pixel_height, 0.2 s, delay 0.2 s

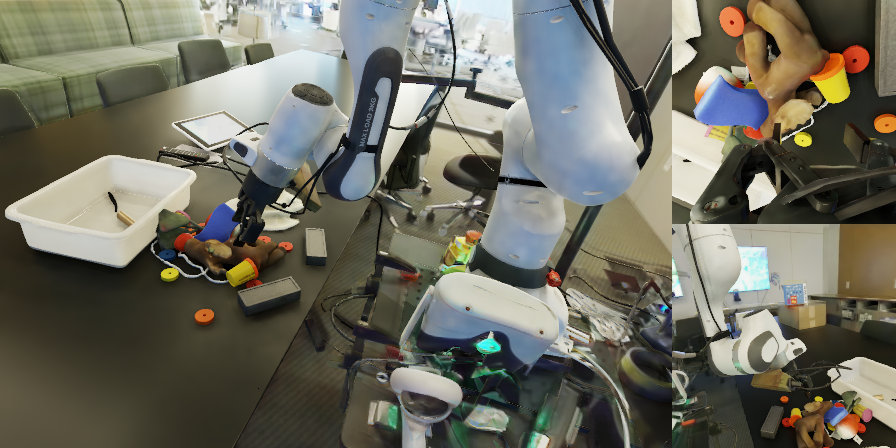R -142 479 701, -38 92 11, 25 22 -94, 64. Camera 604, 7 52 85, 99 -14 0

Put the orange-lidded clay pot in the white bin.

R253241116500490503499
